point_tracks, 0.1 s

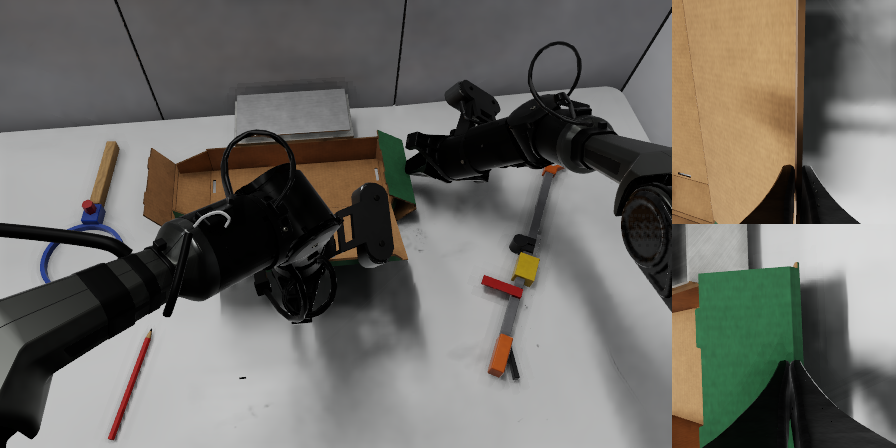R 114 -85 795, -58 6 81, 79 28 54, 0. L -41 45 620, -3 23 97, 9 97 -23, 2. Camera 677, 0 -55 -84
0: (479.0, 151.6, 0.698)
1: (408.9, 163.3, 0.790)
2: (418.7, 168.0, 0.801)
10: (295.7, 242.5, 0.504)
11: (300.7, 273.1, 0.618)
12: (299.2, 253.7, 0.623)

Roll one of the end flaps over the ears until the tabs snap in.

0: (486.4, 148.2, 0.691)
1: (414.7, 161.6, 0.782)
2: (424.5, 166.3, 0.793)
10: (295.7, 242.5, 0.504)
11: (300.6, 272.1, 0.618)
12: (299.3, 254.8, 0.623)
